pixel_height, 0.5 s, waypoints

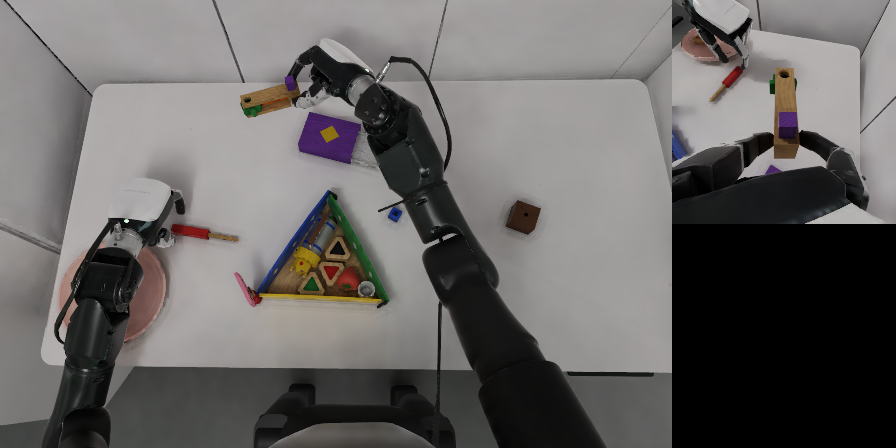R -95 684 462, -75 63 -18, -25 -1 97, 20, tips -11 132 169, -8 176 167, -14 119 104, -35 126 109, -55 129 107. L -322 807 272, 0 100 0, 17 0 99, 42, tips 3 118 176, 1 182 172, 10 120 106, 31 124 110, 49 127 105. Camera 849, -3 95 32, 100 3 0

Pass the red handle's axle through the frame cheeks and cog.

R293095166500500500480t500499500i500500500 L183231008500502500497t500500500i500500500
